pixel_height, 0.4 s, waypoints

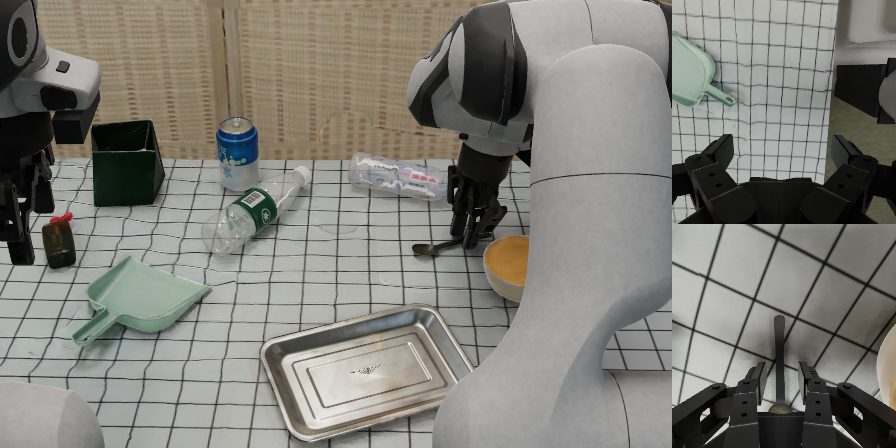R 197 849 1110, -16 98 -8, 40 -1 -92, 30. L -313 576 753, -2 100 -3, 4 -3 -100, 85. Camera 873, 0 60 80, 100 0 0

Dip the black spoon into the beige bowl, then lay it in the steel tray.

R465233021500500500499
